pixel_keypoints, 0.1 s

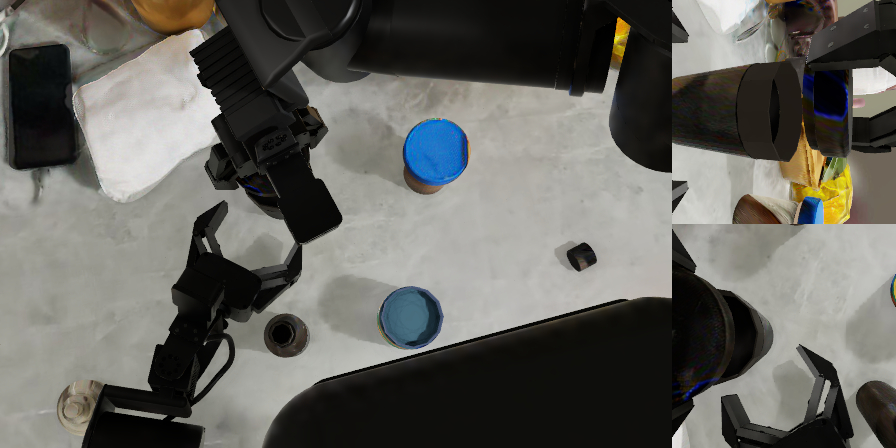R -73 -72 792, -1 18 98, -88 47 -9, 88. L -87 -4 875, 43 -81 40, 90 44 -8, 95. Camera 899, 0 -17 -98

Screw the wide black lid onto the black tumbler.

R423356506461385502408427507 L382617502470522502390463501
